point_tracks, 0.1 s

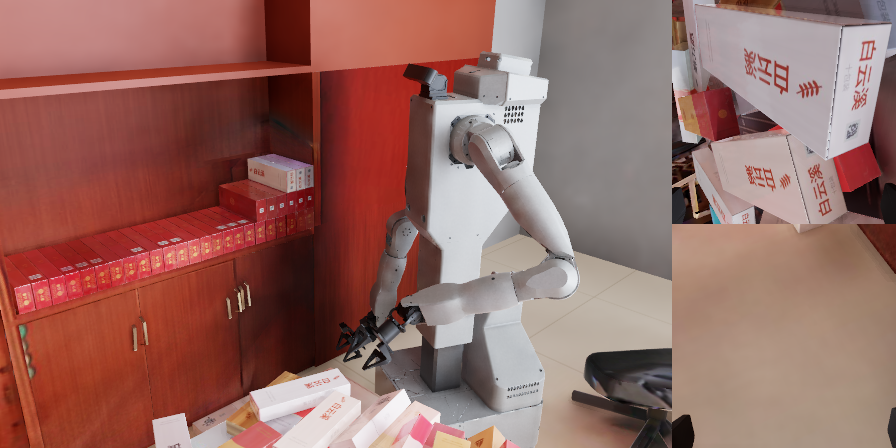R 26 547 2495, -71 70 1, -31 -32 89, 89. L 69 401 1762, -74 65 -15, 50 69 52, 89. Base. Camera 1138, 0 -94 -34
0: (362.2, 333.7, 2.494)
1: (346.3, 360.6, 2.446)
2: (338.0, 347.1, 2.544)
10: (388.5, 331.1, 1.780)
11: (367.7, 368.7, 1.791)
12: (350.2, 347.8, 1.734)
base: (0.000, 0.000, 0.000)

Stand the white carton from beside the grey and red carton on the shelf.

0: (363.3, 334.1, 2.497)
1: (347.6, 361.0, 2.449)
2: (339.2, 347.6, 2.547)
10: (388.5, 331.1, 1.783)
11: (367.8, 368.7, 1.793)
12: (350.2, 347.7, 1.737)
